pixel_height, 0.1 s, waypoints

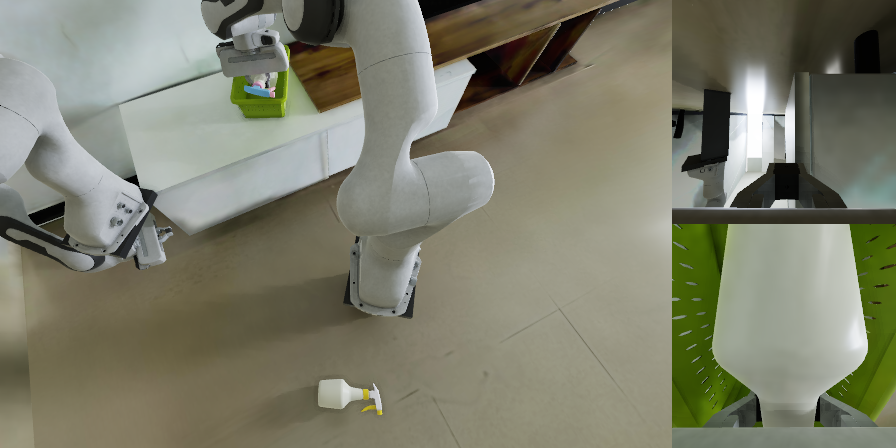R -242 701 796, 10 92 -37, 100 -9 5, 28. L -600 999 416, 90 6 44, -44 0 90, 0. Camera 1217, 0 91 41, 100 0 0

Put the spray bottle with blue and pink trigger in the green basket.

R261085513505498497472 L168232218500500500500
